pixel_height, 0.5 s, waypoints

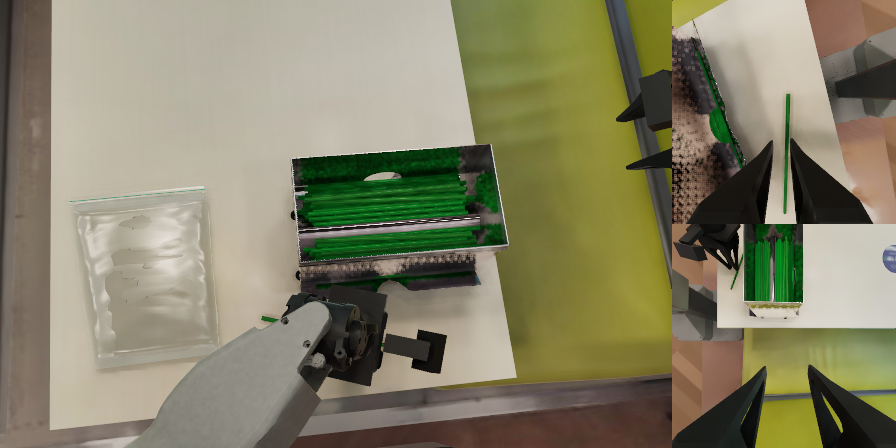R 337 590 260, -45 89 4, -10 -9 99, 49. L 78 803 83, 29 95 8, -19 14 -97, 20. Camera 844, 5 96 27, 100 -5 0

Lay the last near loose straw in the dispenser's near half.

R635141254500500500502 L366341009499502501502
